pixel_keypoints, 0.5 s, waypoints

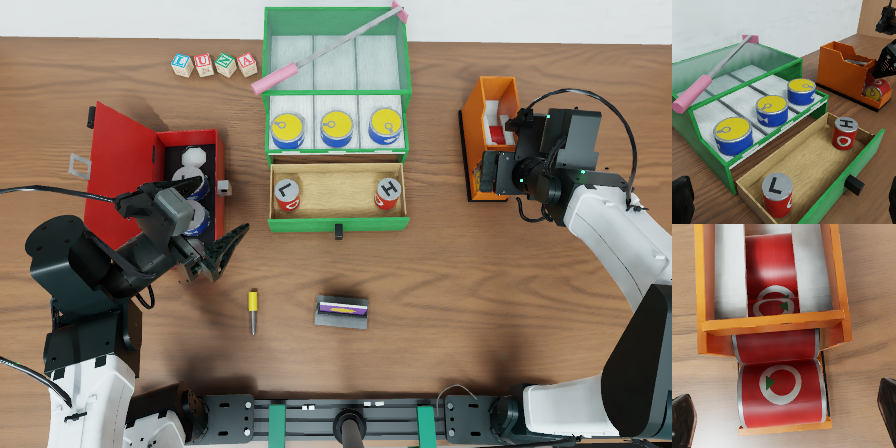R 300 -100 762, -2 -26 96, 100 0 2, 86. L -158 -23 583, 68 -59 43, 71 67 -21, 94. Camera 785, 3 -32 -95

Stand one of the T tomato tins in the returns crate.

R686443576633436567681436568 L305558500412519499355431500
